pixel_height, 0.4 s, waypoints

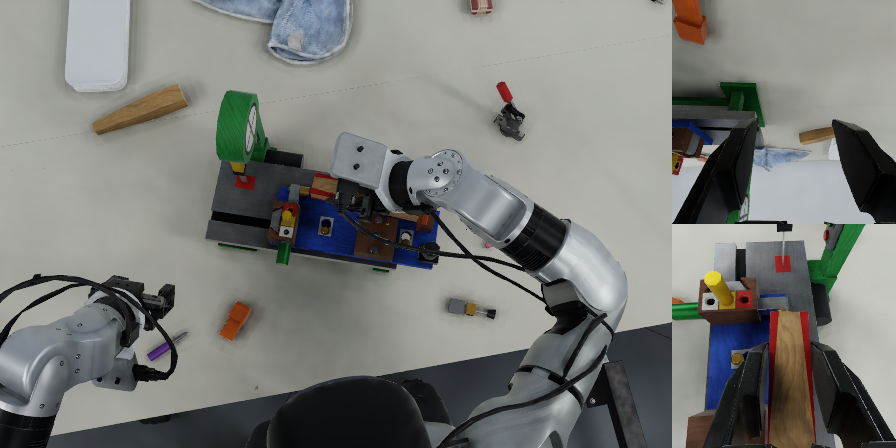R 0 805 258, -72 67 17, 23 0 97, 26. L -226 814 138, 9 87 48, -99 1 16, 51. Camera 926, 0 97 26, 100 0 0

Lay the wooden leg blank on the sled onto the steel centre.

R337189119500500500474 L147286112500500500501
